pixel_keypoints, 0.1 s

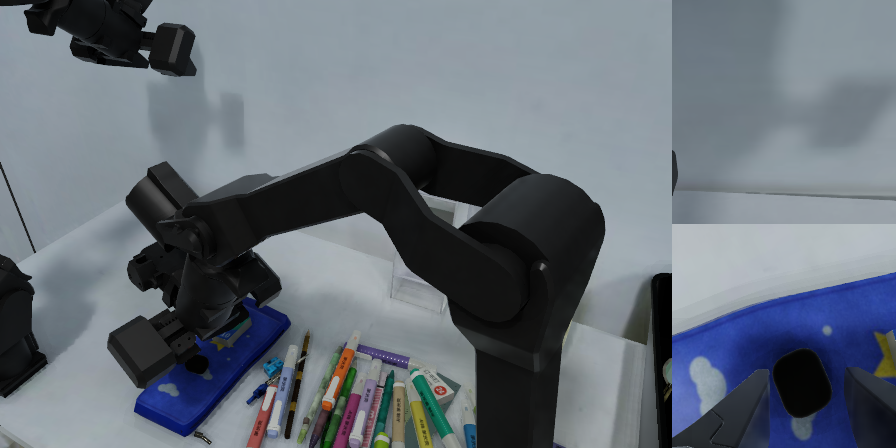R -166 136 624, -33 58 75, 66 -42 62, 25. L -249 -230 782, 36 14 92, 89 23 -39, 86. Camera 536, 0 -83 -56

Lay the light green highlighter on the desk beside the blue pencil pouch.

R390593507355685505390651508 L269207500359272500304259500
